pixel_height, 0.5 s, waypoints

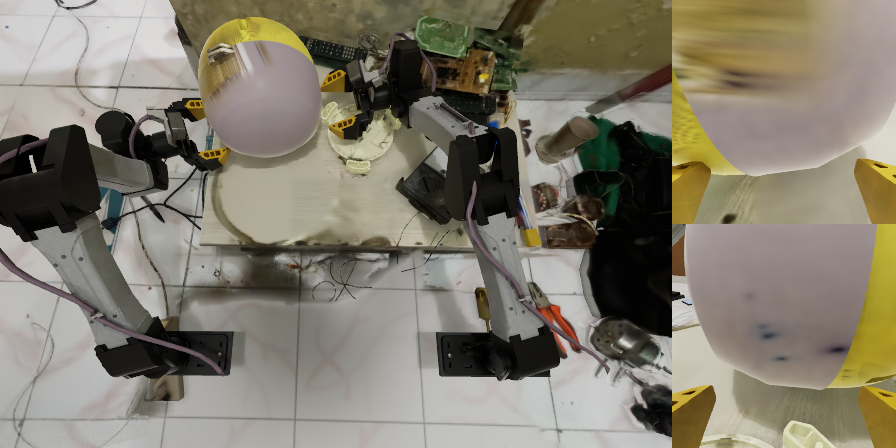R -15 571 429, -98 3 -20, -21 -6 98, 94. L -264 580 378, 95 1 32, 31 17 -94, 94. Camera 644, 0 96 27, 100 0 0

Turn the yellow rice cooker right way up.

R333102091503499502501 L222132057497499499500
